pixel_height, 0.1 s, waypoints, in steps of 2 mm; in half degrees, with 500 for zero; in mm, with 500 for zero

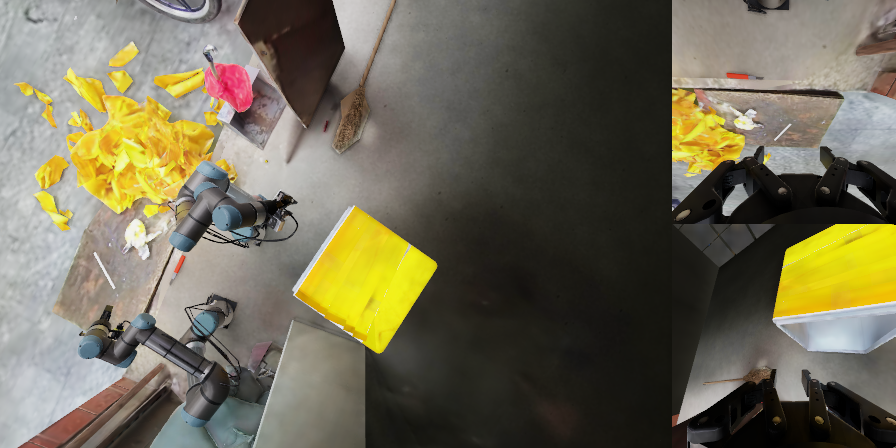R -163 1203 112, 51 84 18, -41 42 -81, 44. L -1033 1497 -359, -43 89 14, -33 -1 -94, 88. Camera 2109, 0 100 4, 100 0 0

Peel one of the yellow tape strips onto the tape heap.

R292241457493508491499
